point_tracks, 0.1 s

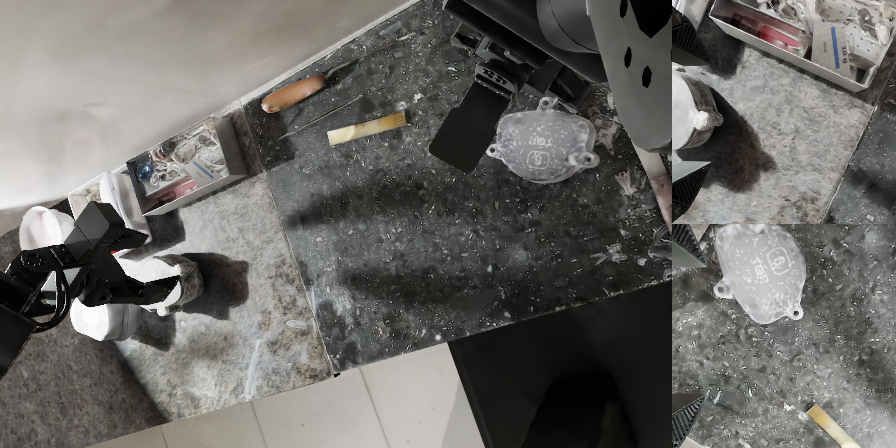R 213 -173 720, 25 -6 97, -83 -53 18, 103. L -282 59 984, 46 -7 89, 64 72 -27, 84. Camera 851, -46 7 -89
0: (521.0, 57.1, 0.604)
1: (562.9, 103.5, 0.709)
2: (471.2, 52.3, 0.731)
10: (101.8, 271.1, 0.877)
11: (179.6, 284.5, 0.970)
12: (143.3, 237.2, 0.998)

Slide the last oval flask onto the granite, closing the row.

0: (524.5, 61.2, 0.610)
1: (580.0, 97.3, 0.706)
2: (479.0, 65.3, 0.741)
10: (101.9, 271.0, 0.877)
11: (179.8, 284.7, 0.969)
12: (143.3, 237.1, 0.998)
